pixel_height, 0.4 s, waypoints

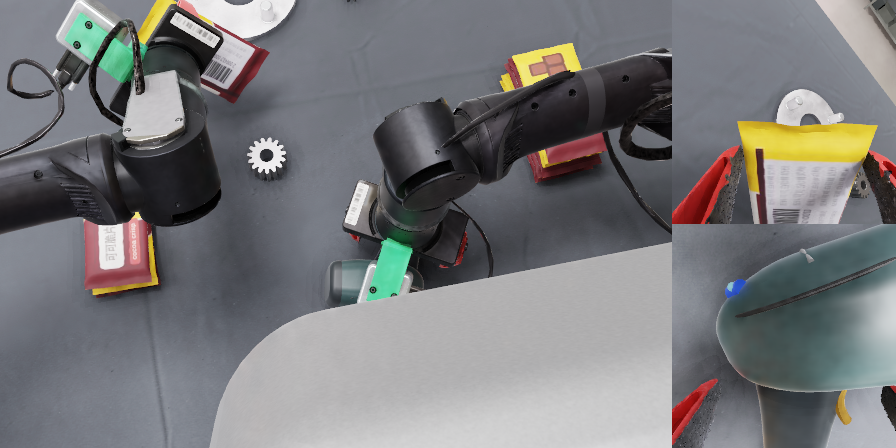R 68 749 199, -1 100 -4, -95 0 31, 85. L -160 631 366, -19 59 79, 60 -57 57, 66. Camera 785, 0 96 28, 100 0 0

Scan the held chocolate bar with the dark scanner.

R401248024499500500501 L166040153500500500459
